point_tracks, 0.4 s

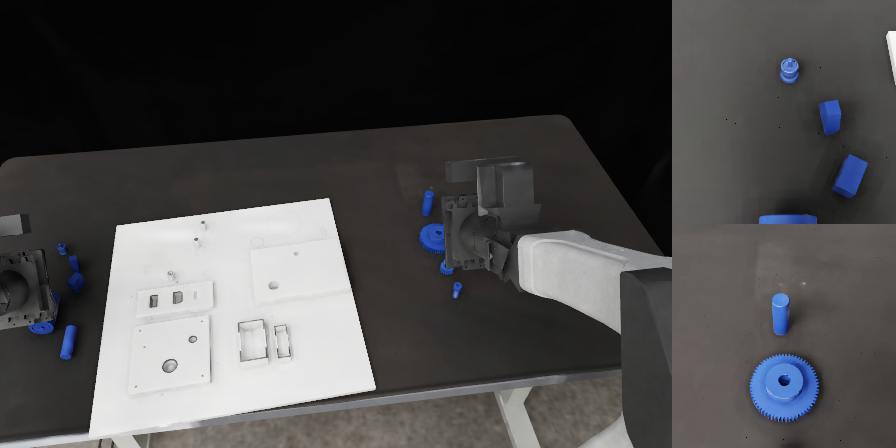R 187 43 811, -10 -13 99, 99 -10 9, 33. L -444 132 809, -12 -2 99, 98 -14 12, 30. Camera 707, -1 -68 -73
0: (490.6, 269.8, 0.693)
1: (442.9, 254.2, 0.809)
2: (476.7, 250.7, 0.814)
10: (0.9, 328.4, 0.690)
11: (57.9, 309.0, 0.812)
12: (23.2, 314.3, 0.806)

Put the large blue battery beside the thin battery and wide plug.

0: (490.6, 269.6, 0.693)
1: (442.8, 254.0, 0.809)
2: (476.8, 250.5, 0.814)
10: (2.6, 328.4, 0.692)
11: (48.4, 309.5, 0.812)
12: (34.5, 311.6, 0.809)
